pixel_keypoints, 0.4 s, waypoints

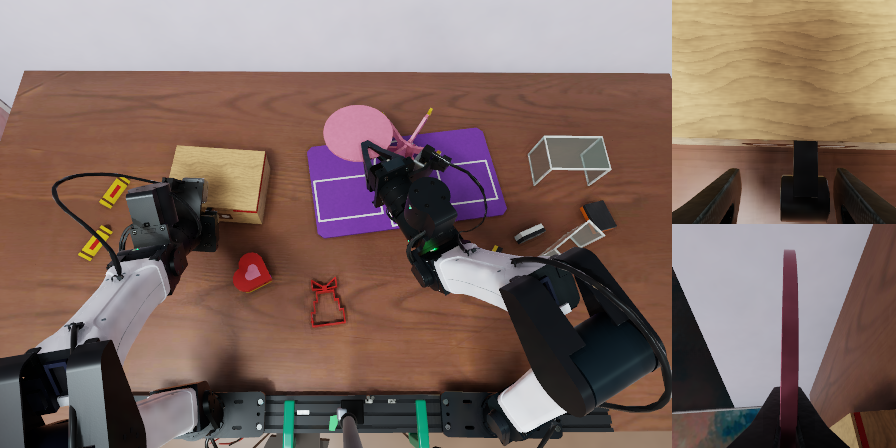R 58 -133 699, -44 -80 41, 3 44 90, 5. L -256 -9 770, 3 -29 96, 100 6 -1, 44. Camera 793, 1 -35 -94

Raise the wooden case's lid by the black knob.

R592471513573381525571391517 L347524503389496503354492503
